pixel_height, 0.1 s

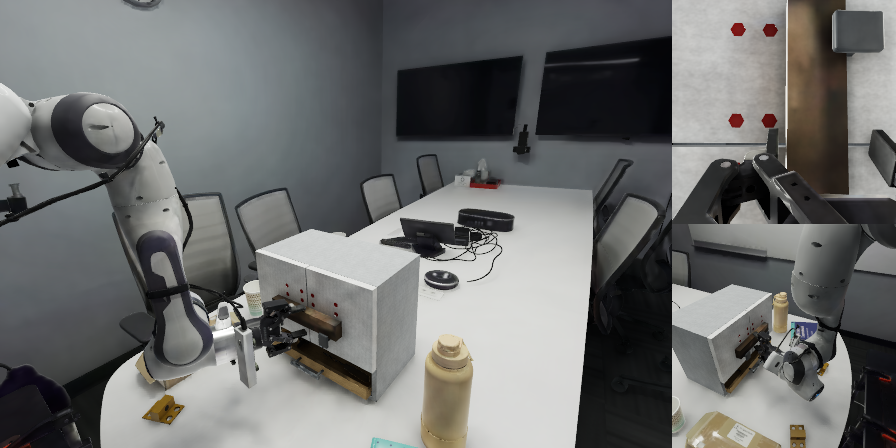R -98 480 717, 90 2 44, -2 100 -1, 69. Camera 664, -1 30 95, 100 3 0

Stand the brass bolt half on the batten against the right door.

R303319187499500499499
